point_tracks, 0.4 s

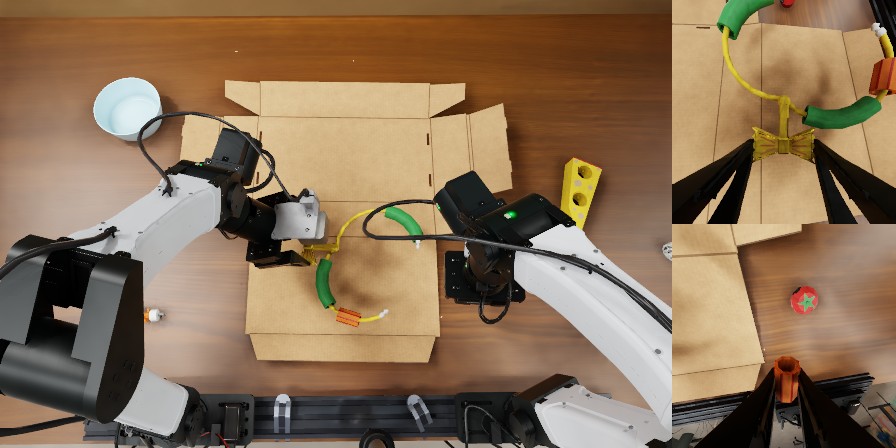R 207 101 699, 11 38 92, 99 4 -14, 21. L -52 32 750, 60 33 73, -7 93 -37, 61. Camera 788, 0 -30 -95
0: (488.5, 268.2, 0.589)
1: (459.6, 290.5, 0.702)
2: (487.6, 292.1, 0.697)
10: (248.6, 219.0, 0.663)
11: (301.4, 268.3, 0.735)
12: (305.9, 220.9, 0.765)

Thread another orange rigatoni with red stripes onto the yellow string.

0: (444.6, 256.3, 0.578)
1: (426.0, 279.1, 0.692)
2: (449.3, 280.5, 0.687)
10: (248.6, 219.0, 0.663)
11: (301.6, 265.0, 0.737)
12: (305.5, 223.9, 0.763)
